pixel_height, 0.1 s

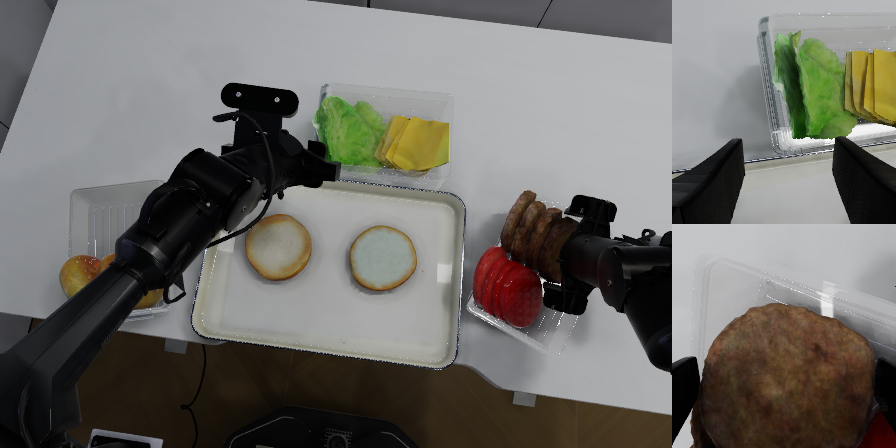R 316 710 189, 8 93 36, -26 37 -89, 100. L -47 620 299, 29 78 55, 95 -18 -26, 51. Camera 755, 0 95 31, 100 0 0

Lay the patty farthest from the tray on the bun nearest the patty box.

R565250045 L304137146502494491501
